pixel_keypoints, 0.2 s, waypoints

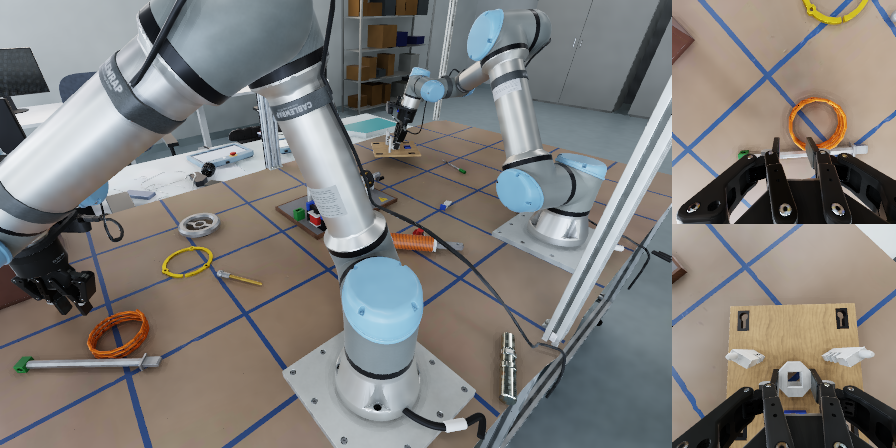R 269 -355 1489, -23 82 52, 1 -53 85, 41. L -509 164 643, 1 81 59, 100 2 -5, 38. Camera 579, -1 -84 -54

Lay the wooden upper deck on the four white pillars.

R556343464548384479548383456 L209557500257625500226624500
